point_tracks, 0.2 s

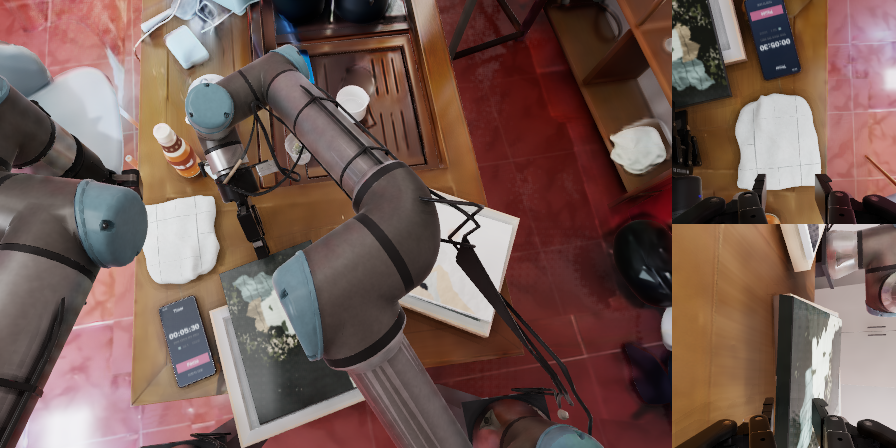R -148 56 820, 33 94 12, 10 10 -99, 35. L -350 -32 658, 0 30 95, -99 12 -4, 43. Camera 851, 0 -30 -95
0: (241.4, 195.5, 0.805)
1: (263.8, 249.3, 0.847)
2: (261.6, 253.7, 0.792)
10: (74.7, 173.7, 0.544)
11: (100.7, 206.9, 0.657)
12: (140.0, 202.2, 0.659)

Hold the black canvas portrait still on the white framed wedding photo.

0: (235.6, 181.1, 0.785)
1: (258.7, 237.0, 0.828)
2: (256.1, 240.7, 0.773)
10: (74.7, 173.8, 0.544)
11: (100.5, 206.9, 0.657)
12: (140.2, 202.2, 0.659)
